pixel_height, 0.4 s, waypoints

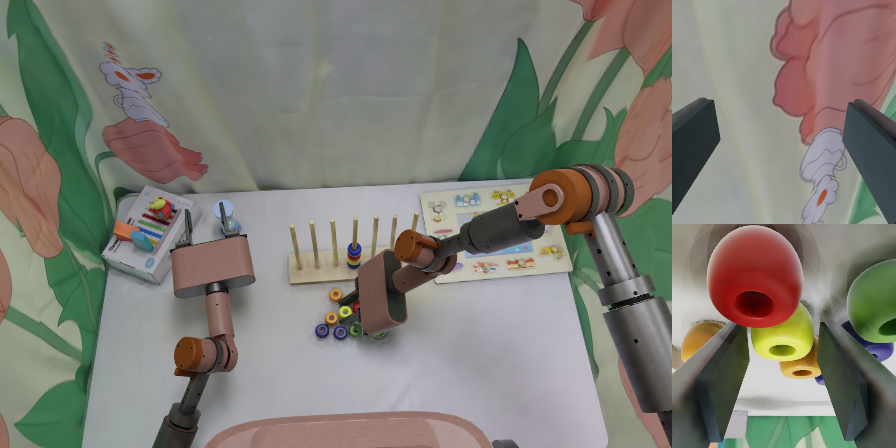R -6 1149 407, -57 82 -2, 5 1 -100, 33. L -277 996 555, -22 0 98, -98 0 -22, 59. Camera 1171, -2 88 47, 100 2 0

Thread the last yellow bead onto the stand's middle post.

R346312020499500500493 L207214173500500500501
